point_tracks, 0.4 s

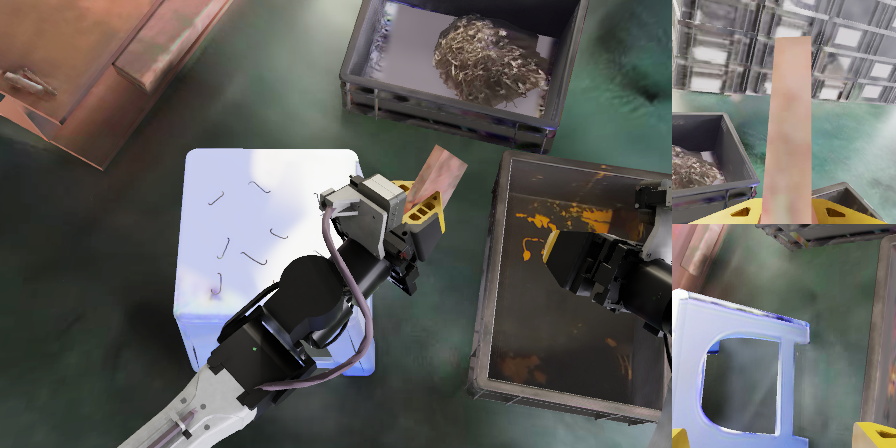R 249 24 786, -48 -39 79, 81 14 57, 57. L 94 -28 793, 68 -69 24, 70 51 -50, 14. Camera 1102, -3 -34 -94
0: (673.2, 301.3, 0.692)
1: (552.7, 242.3, 0.764)
2: (599.6, 251.9, 0.808)
10: (347.7, 278.8, 0.764)
11: (438.0, 205.4, 0.784)
12: (413.4, 189.2, 0.801)

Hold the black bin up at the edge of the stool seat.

0: (693.8, 325.7, 0.711)
1: (584.7, 269.6, 0.803)
2: (639.9, 278.8, 0.832)
10: (313.0, 271.3, 0.749)
11: (386.4, 185.0, 0.785)
12: (369.9, 177.3, 0.794)
